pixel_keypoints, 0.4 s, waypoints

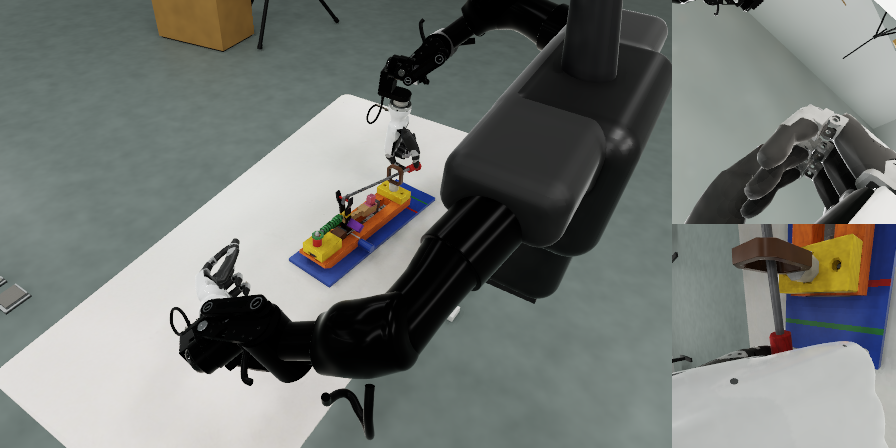R 195 -138 1337, 40 92 1, -55 23 80, 16, tips -36 127 219, -31 160 204, -40 120 158, -60 125 150, -80 130 142. L -182 35 934, 12 -86 50, -59 34 73, 27, tips 36 123 222, 32 167 207, 41 123 159, 61 128 151, 82 134 144. Camera 841, 0 -76 -65

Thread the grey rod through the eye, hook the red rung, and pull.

R554356491577419497571423487t500500500i500500500l500500500 L382625500390537502404523498t500501500i500500500
